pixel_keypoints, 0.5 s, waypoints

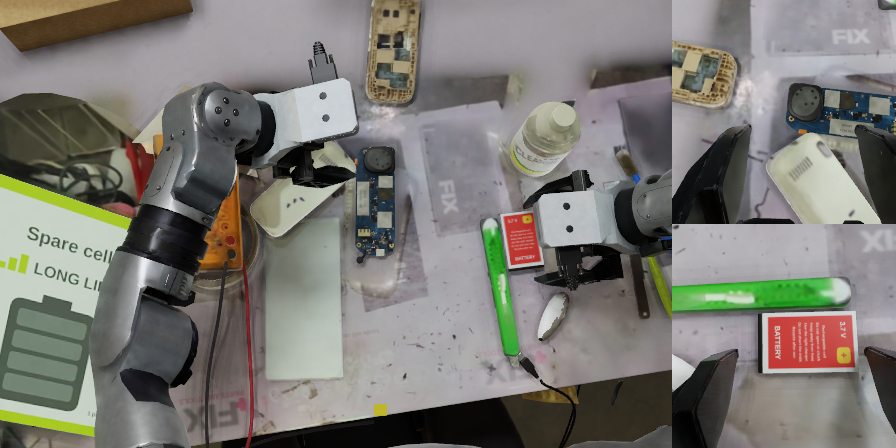R 195 16 981, -57 21 79, -11 -98 17, 67. L 7 -75 956, 68 7 73, 9 98 -18, 53. Camera 993, 0 -16 -99

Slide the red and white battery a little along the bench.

R790489514698597513684459513 L413354500511441499504322500
